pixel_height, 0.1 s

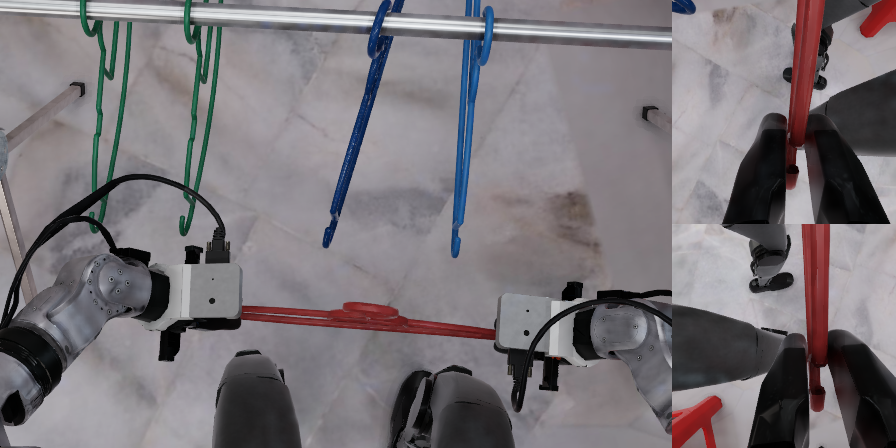R 172 979 84, -60 80 7, 10 0 99, 8. L -107 986 111, 61 79 -4, -2 -4 -100, 8. Camera 1706, 0 98 20, 100 0 0

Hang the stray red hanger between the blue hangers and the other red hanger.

R504337726499499500492 L230306721502498500492
